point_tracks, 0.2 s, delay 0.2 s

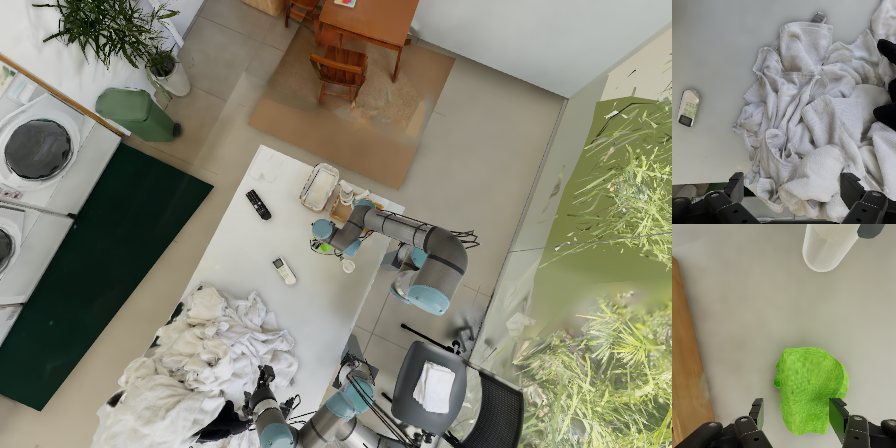R -54 61 1486, -1 15 99, -61 79 -12, 62. L -272 515 1061, -42 -8 90, -47 87 -14, 87. Camera 1551, 0 -15 -99
0: (323.6, 234.3, 1.367)
1: (329.7, 230.3, 1.491)
2: (318.8, 244.3, 1.481)
10: (261.8, 400.4, 0.953)
11: (245.9, 394.7, 1.053)
12: (262.1, 364.4, 1.068)

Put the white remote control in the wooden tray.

0: (335.1, 229.2, 1.262)
1: (336.1, 228.3, 1.387)
2: (325.1, 241.1, 1.367)
10: (261.8, 400.4, 0.953)
11: (245.8, 394.8, 1.053)
12: (262.2, 364.3, 1.068)
